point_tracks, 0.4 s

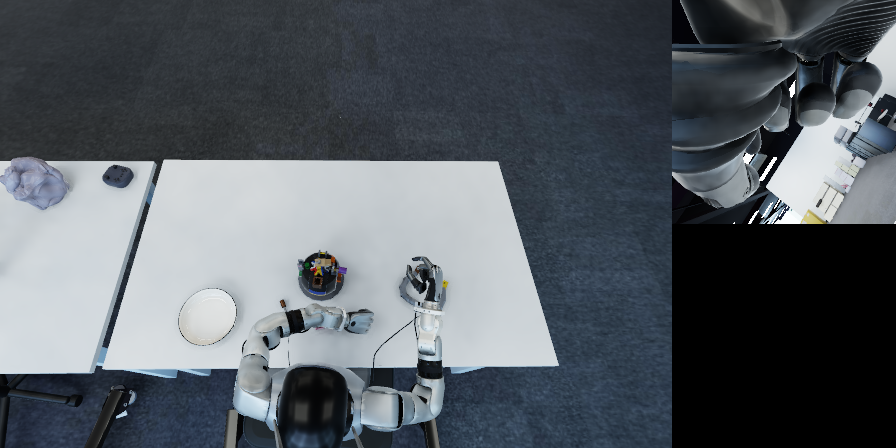R 202 105 912, -79 -60 9, 58 -79 -17, 15, tips -41 79 127, -39 108 127, -32 75 77, -47 78 73, -57 81 60. L 74 314 1093, -1 23 97, 96 29 -6, 4, tips 16 86 126, 12 104 125, 14 81 76, 29 84 75, 42 84 66. Camera 1121, 2 -48 -88
0: (447.7, 290.6, 0.901)
1: (407.0, 268.1, 0.915)
2: (415.2, 257.9, 0.908)
3: (-0.041, 0.079, 0.127)
4: (-0.039, 0.108, 0.127)
5: (-0.032, 0.075, 0.077)
6: (-0.047, 0.078, 0.073)
7: (-0.057, 0.081, 0.060)
10: (362.0, 323.3, 0.977)
11: (362.3, 322.1, 1.093)
12: (355.3, 319.9, 1.094)
13: (0.016, 0.086, 0.126)
14: (0.012, 0.104, 0.125)
15: (0.014, 0.081, 0.076)
16: (0.029, 0.084, 0.075)
17: (0.042, 0.084, 0.066)

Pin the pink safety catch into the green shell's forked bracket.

0: (447.8, 290.6, 0.901)
1: (406.5, 268.7, 0.915)
2: (415.7, 257.3, 0.908)
3: (-0.041, 0.079, 0.126)
4: (-0.039, 0.107, 0.127)
10: (362.6, 320.9, 0.959)
11: (362.8, 320.2, 1.075)
12: (356.7, 318.3, 1.077)
13: (0.016, 0.086, 0.127)
